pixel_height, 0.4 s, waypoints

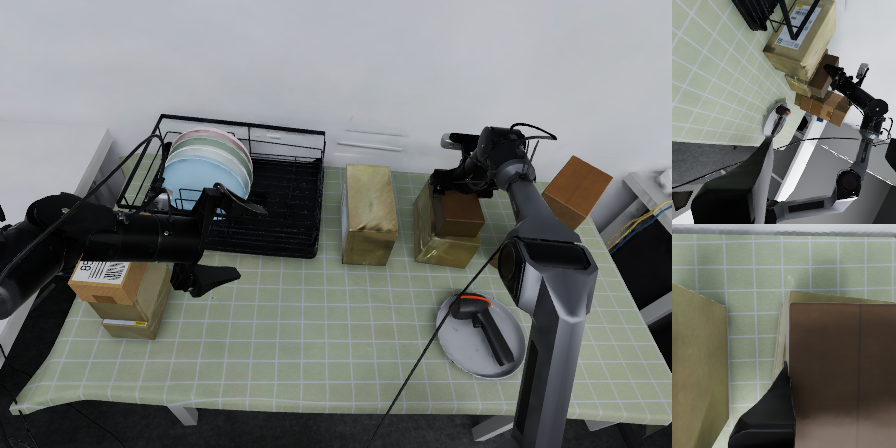R 329 631 593, 0 94 34, 100 1 -1, 78. L -81 474 323, 76 53 37, 34 -81 47, 99. Camera 765, 8 79 61, 99 -11 0

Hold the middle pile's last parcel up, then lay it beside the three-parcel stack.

R452188173509510518460 L285234299482495470501
